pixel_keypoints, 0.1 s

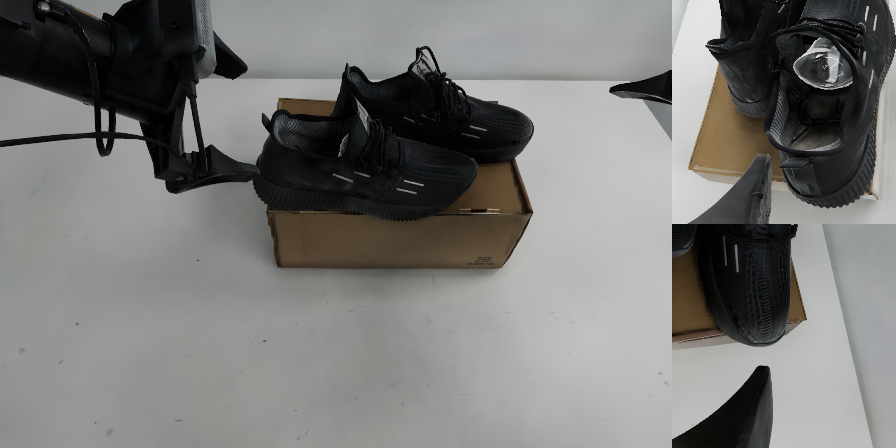R 288 -181 460, -40 -10 91, 20 -98 -2, 99. L -87 -94 430, 61 13 78, 15 95 -28, 99. Camera 564, 1 -62 -78

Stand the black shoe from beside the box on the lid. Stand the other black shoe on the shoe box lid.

done
